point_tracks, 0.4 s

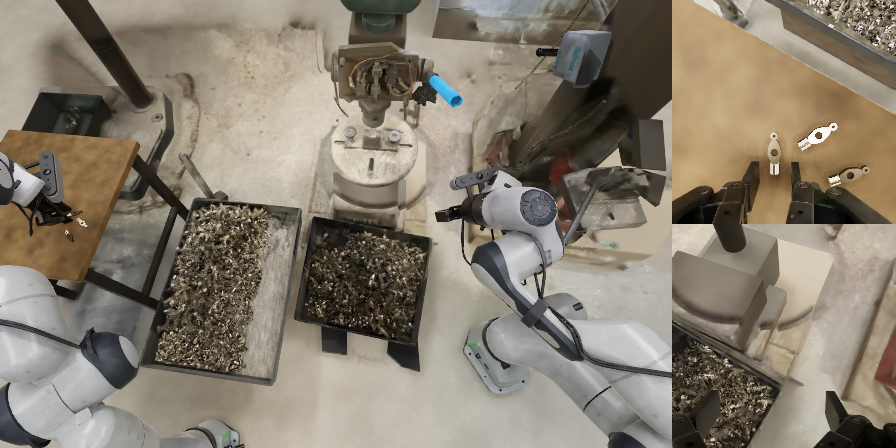R 330 -40 1023, -11 -3 99, 96 -27 9, 87. L -701 -26 952, 2 39 92, 37 85 -37, 30. Camera 1319, -4 -41 -91
0: (475.3, 209.5, 0.904)
1: (436.5, 215.0, 1.018)
2: (472.3, 204.5, 1.028)
10: (28.4, 192.4, 0.842)
11: (66.2, 222.2, 0.943)
12: (64.3, 206.0, 0.961)

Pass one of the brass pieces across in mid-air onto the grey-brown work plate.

10: (28.9, 192.6, 0.843)
11: (66.0, 217.4, 0.949)
12: (65.2, 210.9, 0.957)
